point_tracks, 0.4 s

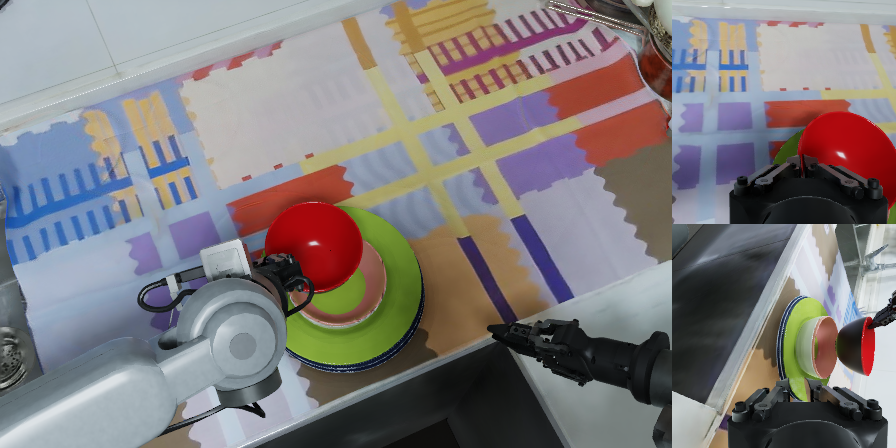R 198 134 927, -75 -13 65, -47 -58 -66, 20. L -81 44 938, 1 -21 98, 95 -29 -7, 5. Camera 1004, 0 -43 -90
0: (593.3, 357.2, 0.848)
1: (503.4, 341.3, 0.940)
2: (492.6, 325.4, 0.914)
10: (260.4, 287.4, 0.821)
11: (280.0, 256.3, 0.937)
12: (261.0, 262.2, 0.939)

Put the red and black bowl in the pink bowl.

0: (593.3, 356.9, 0.849)
1: (503.5, 341.1, 0.940)
2: (492.6, 325.0, 0.913)
10: (282.7, 306.8, 0.845)
11: (298.4, 275.4, 0.962)
12: (283.4, 279.7, 0.964)
